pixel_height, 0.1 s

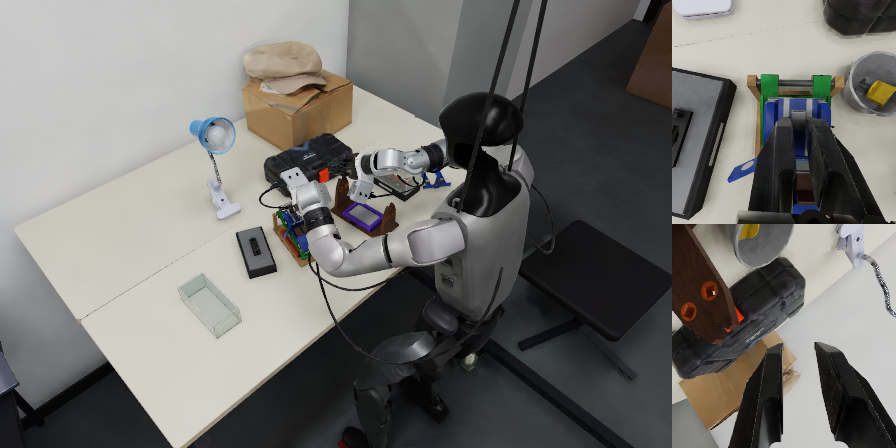R -3 816 1013, -73 53 44, -68 -60 -42, 21. L -106 872 922, -34 75 56, 85 0 52, 10. Camera 961, 0 71 71, 100 0 0

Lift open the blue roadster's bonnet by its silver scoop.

R335171146500500500499 L295211093512500507490
